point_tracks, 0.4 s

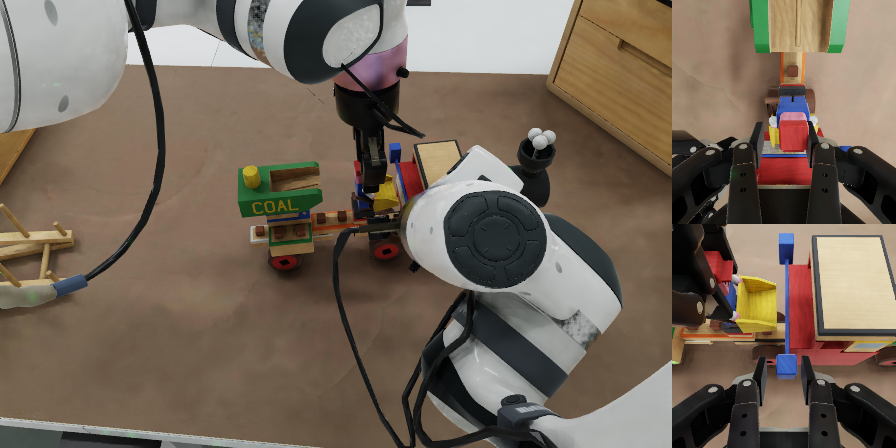R 102 -4 709, -4 -3 100, 99 -11 4, 32. L 45 -67 718, 6 62 79, -10 -78 62, 39. Camera 703, -4 -61 -79
0: (431.0, 224.3, 0.589)
1: (392.0, 223.4, 0.708)
2: (430.3, 219.2, 0.710)
10: (367.4, 105.8, 0.624)
11: (365.9, 160.1, 0.736)
12: (372.0, 191.1, 0.700)

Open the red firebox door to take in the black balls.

0: (431.7, 222.3, 0.589)
1: (392.9, 221.5, 0.708)
2: (431.3, 217.3, 0.709)
10: (362.7, 103.5, 0.627)
11: (360.5, 157.3, 0.740)
12: (366.4, 188.1, 0.704)
